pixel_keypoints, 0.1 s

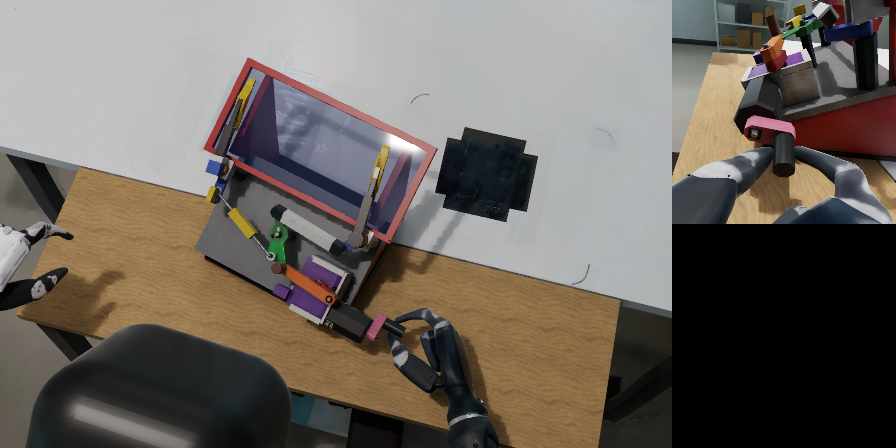R 78 142 1295, -83 -35 44, 49 -84 24, 14, tips 1 93 167, 1 132 180, -12 97 120, -32 101 120, -51 103 119. L -346 40 1192, 64 -3 77, 18 -97 -19, 37, tips -13 106 157, -14 164 162, 5 116 106, 20 117 104, 41 119 105. Camera 1315, 0 -41 -91

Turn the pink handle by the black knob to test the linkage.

R633705499554661501560643499t500500500i500500500 L146553499234510498229579499t500501500i500499500m500500500
